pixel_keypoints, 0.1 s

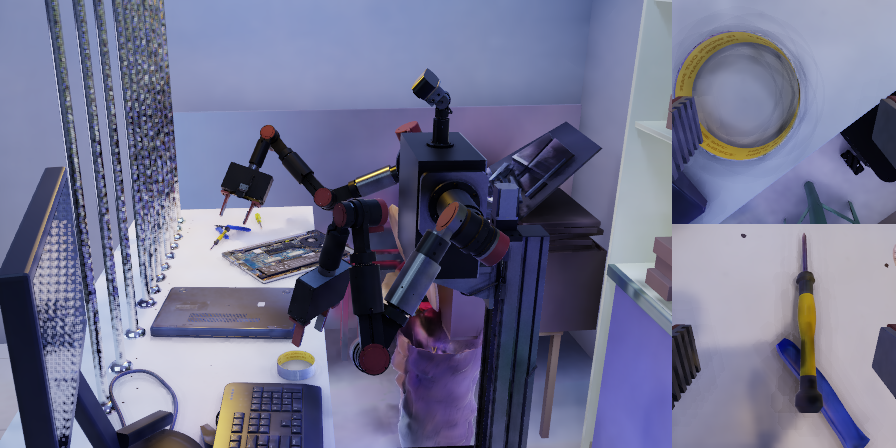R -317 -24 2200, -34 91 -23, -94 -33 8, 70. L -58 227 1489, -24 84 49, 57 -28 77, 70. Base. Head -14 49. Camera 803, 0 -94 -34

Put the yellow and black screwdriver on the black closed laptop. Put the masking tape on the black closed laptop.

R413437500411495500386482500 L486594500484650498461674502 B500500500
